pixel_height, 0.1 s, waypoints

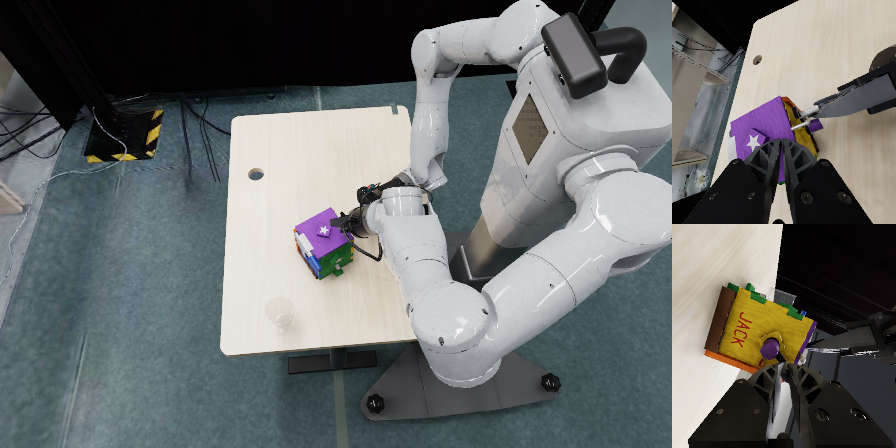R 36 955 587, -84 0 -55, 21 -92 -32, 8. L 9 922 528, -46 81 35, 89 41 22, 0. Camera 1071, 0 86 50, 100 0 0

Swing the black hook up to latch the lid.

R353216118516500510492 L343229145499500499500
